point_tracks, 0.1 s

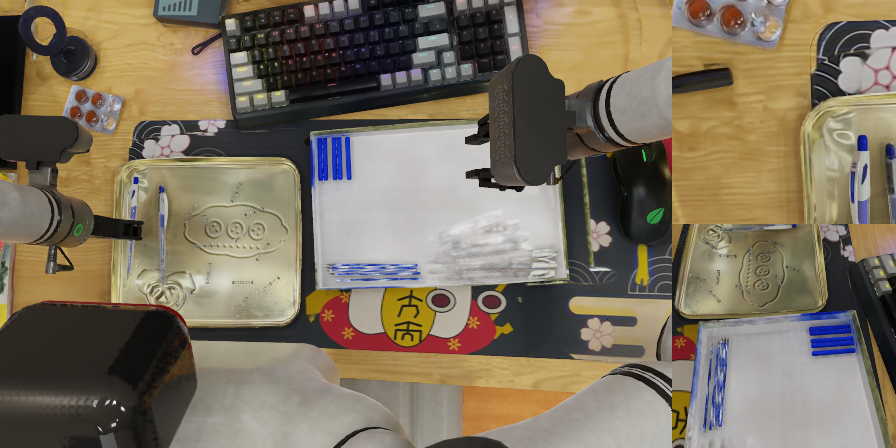R 155 -73 720, -36 8 93, 0 -100 8, 31. L -270 11 869, 16 9 98, 98 5 -17, 8. Camera 854, -16 -8 -98
0: (552.1, 133.8, 0.608)
1: (479.3, 179.7, 0.718)
2: (478.4, 133.2, 0.722)
10: (79.6, 224.5, 0.751)
11: (139.3, 233.1, 0.867)
12: (119.4, 232.0, 0.871)

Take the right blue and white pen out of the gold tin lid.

0: (552.1, 133.8, 0.608)
1: (479.2, 179.3, 0.718)
2: (478.3, 133.3, 0.722)
10: (76.4, 223.7, 0.747)
11: (133.6, 232.0, 0.864)
12: (119.2, 231.2, 0.867)
